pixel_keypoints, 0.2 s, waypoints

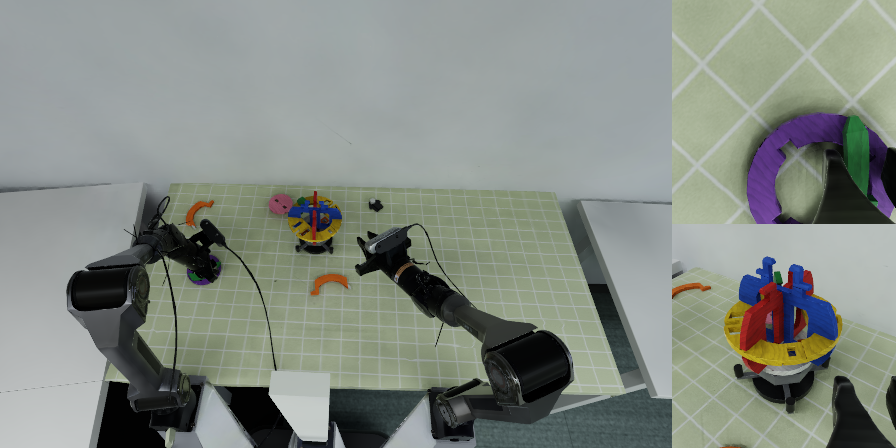R 72 36 902, -52 -48 71, 84 -44 31, 22. L -336 117 1019, 16 38 91, 68 63 -38, 26. Camera 944, 2 -55 -83

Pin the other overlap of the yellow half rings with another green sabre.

R562565500522530499538516501 L353544500378569505374561495
